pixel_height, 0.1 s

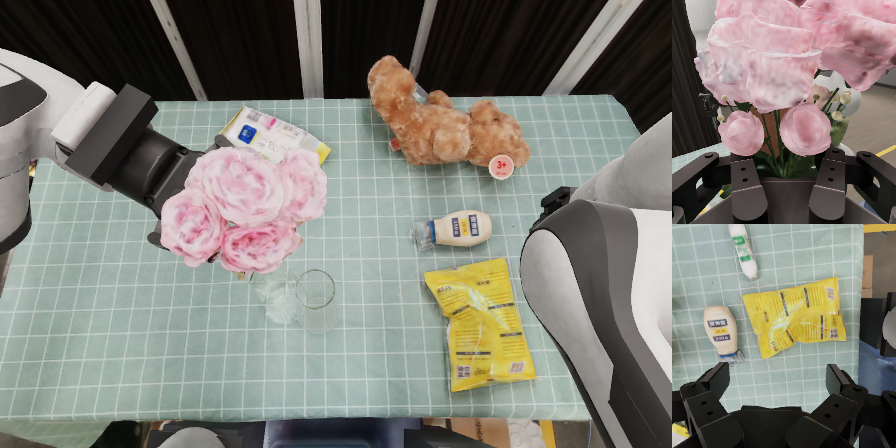R 275 540 155, 0 100 0, -9 0 -100, 85. L -84 411 158, 88 17 -45, -46 6 -88, 44. Camera 858, 0 93 37, 100 0 0

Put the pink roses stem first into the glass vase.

L284239435494502489460
